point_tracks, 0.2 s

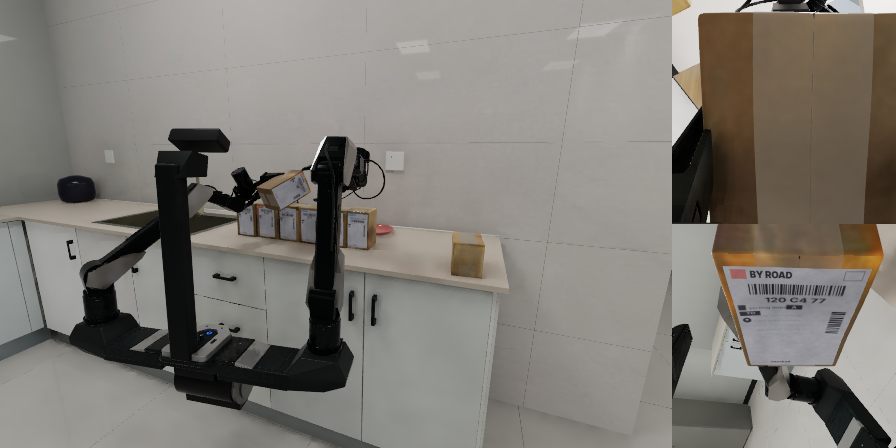R -85 -135 1121, -83 2 55, 32 84 44, 106. L -180 -141 1204, 90 -13 -42, -32 -84 -44, 79. Camera 371, 0 -97 -22
0: (340.7, 180.8, 1.054)
1: (304.3, 167.3, 1.093)
2: (317.3, 200.4, 1.149)
10: (260.0, 190.7, 1.254)
11: (281.0, 172.8, 1.182)
12: (291.7, 197.1, 1.225)

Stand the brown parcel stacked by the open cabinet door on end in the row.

0: (336.8, 181.5, 1.057)
1: (301.0, 167.9, 1.098)
2: (314.2, 201.0, 1.152)
10: (260.0, 190.7, 1.255)
11: (282.0, 174.9, 1.186)
12: (290.7, 195.0, 1.222)
